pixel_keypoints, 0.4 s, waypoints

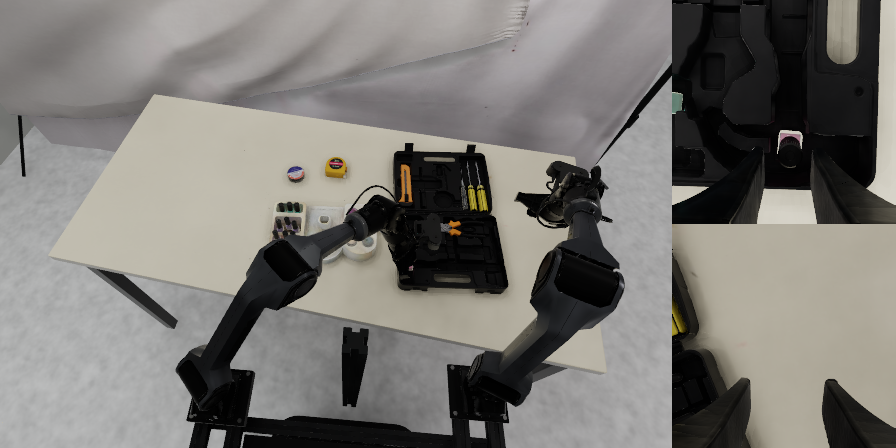R 505 -21 964, 19 19 96, 89 38 -25, 40. L 183 83 988, 36 49 80, -4 86 -51, 24. Camera 962, -2 -51 -86

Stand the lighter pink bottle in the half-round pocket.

R723470500691479501720495499 L561517506573560507572540503
